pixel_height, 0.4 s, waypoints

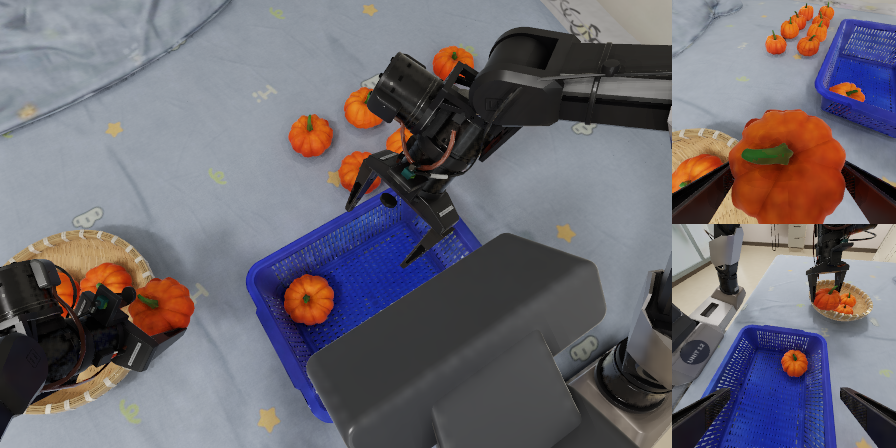R 55 509 192, -43 83 -37, -66 -1 75, 93. L -249 608 105, 29 87 40, 83 -2 -55, 78. Camera 747, 0 93 37, 100 0 0

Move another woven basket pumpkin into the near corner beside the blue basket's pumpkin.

R380231239500500500501 L264288166511519493460
